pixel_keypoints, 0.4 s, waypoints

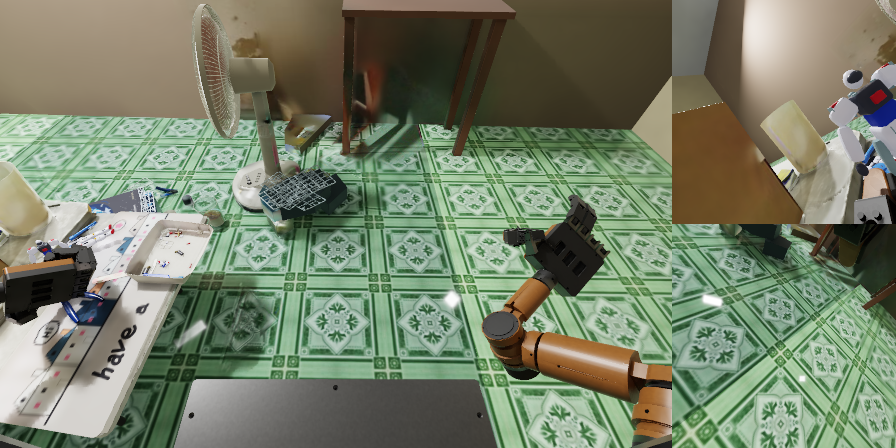R 518 28 853, -15 -5 99, -99 8 -15, 150, tips -94 -46 167, -184 -207 115, -161 -231 111, -37 -90 43, -19 -109 35. L -741 95 855, -63 -51 59, 77 -51 38, 35, tips -96 72 151, -108 129 146, -80 139 139, -37 91 41, -19 109 34. Base. Camera 786, 0 -69 -73

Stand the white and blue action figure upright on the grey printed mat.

R731522500t500500500i500500500m500500500r500500500l500500500 L232596504235548502215562505t499500500i500501501m500501500r500500500l500500501 B500500500
